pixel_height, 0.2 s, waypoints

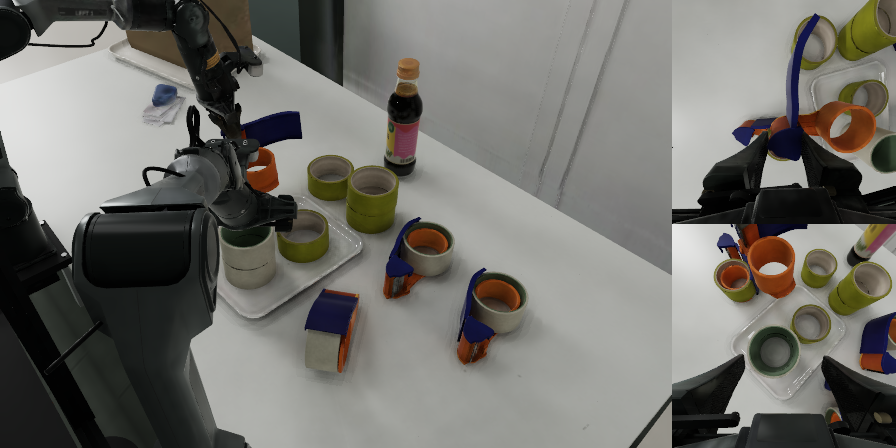R -130 615 655, 8 86 50, 100 -4 -8, 99. L -189 603 890, 19 98 5, 45 -4 -89, 40. Camera 749, 0 69 73, 100 0 0

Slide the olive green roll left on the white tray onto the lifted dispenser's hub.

R286206158490461489499 L230128146500500500460
